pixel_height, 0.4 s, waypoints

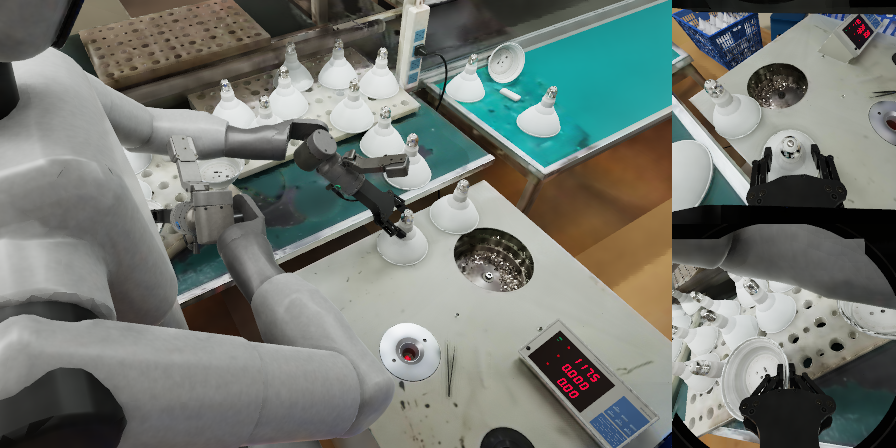R -345 637 557, -63 58 52, 77 41 48, 8. L 147 728 614, 76 62 -22, -28 0 -96, 59. Camera 811, 0 77 64, 100 0 0

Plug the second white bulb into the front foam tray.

R163212184500500500530 L403222082500500500444
